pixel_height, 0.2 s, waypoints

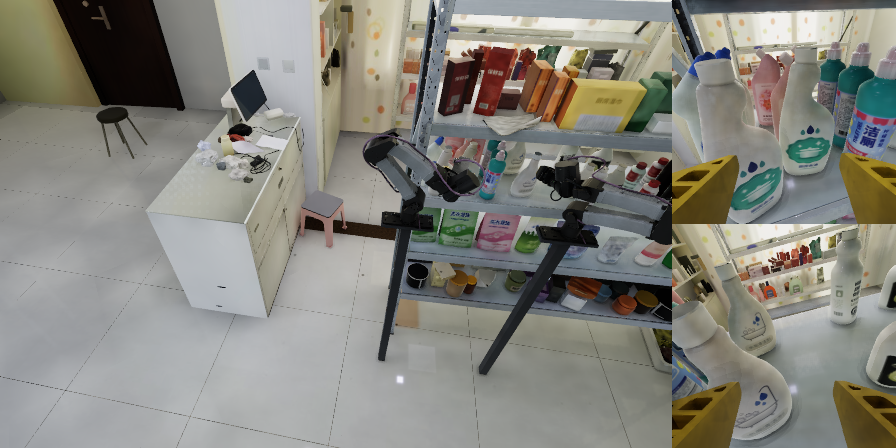R 878 872 1219, 20 25 95, 95 20 -25, 65. L 488 853 1200, 39 9 92, 92 2 -39, 72. Camera 1031, 0 69 72, 100 0 0

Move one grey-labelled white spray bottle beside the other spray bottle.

R546168176509504499499 L458172177499500498501
